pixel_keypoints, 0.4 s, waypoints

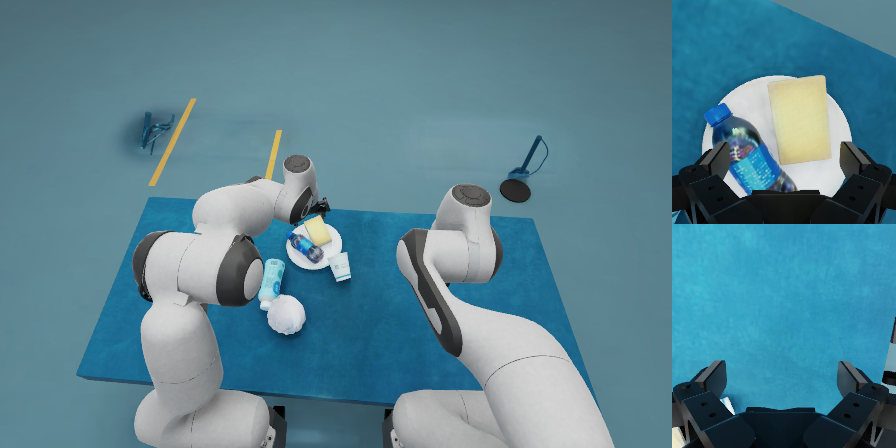R 243 135 919, -1 58 82, -2 82 -58, 85. L -90 -14 1227, 3 44 90, 95 -29 11, 85. Camera 1134, -1 -57 -82

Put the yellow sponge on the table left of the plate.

L475465523491481523464498519
